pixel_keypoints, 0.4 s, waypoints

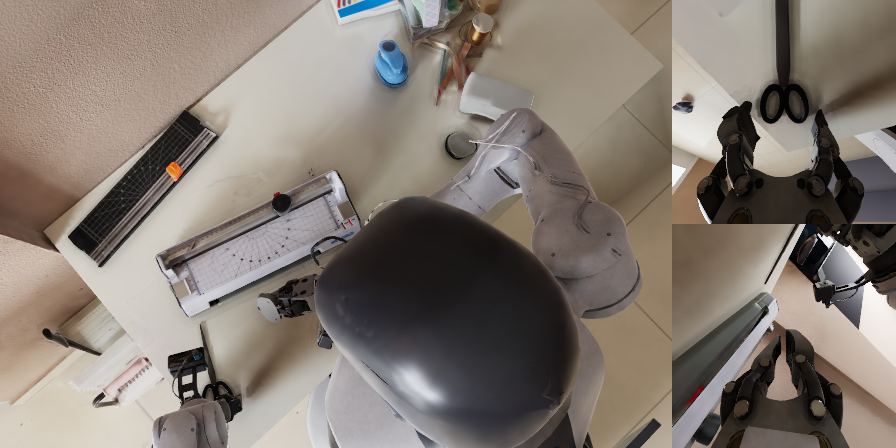R -135 152 1186, -95 27 18, -2 49 -87, 6. L -226 348 1228, -2 11 99, 96 -27 5, 75. Camera 1282, 0 -18 -98

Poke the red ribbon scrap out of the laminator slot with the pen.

R488599500428617498427627502 L372787499397763499369775500
